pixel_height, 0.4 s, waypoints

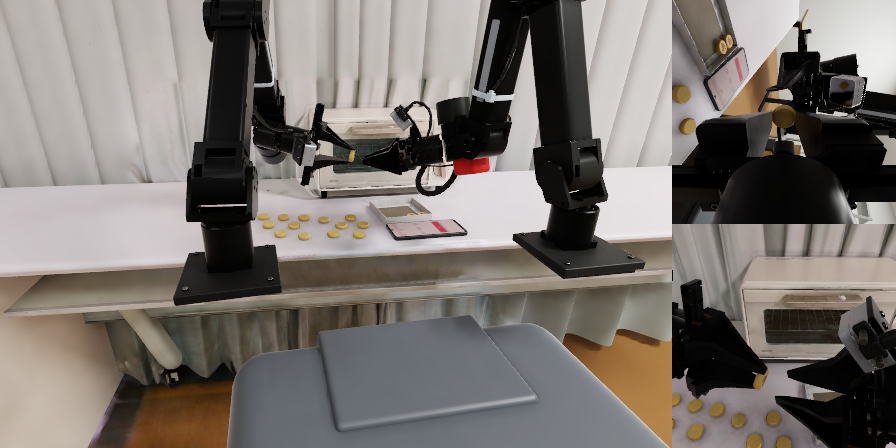R 69 202 790, -97 19 16, -18 -7 -98, 39. L 25 192 796, 96 21 -16, 21 -98 0, 25. Camera 352, 0 40 92, 100 0 0

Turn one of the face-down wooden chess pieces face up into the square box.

R370158154503498501501 L348154160500499500489
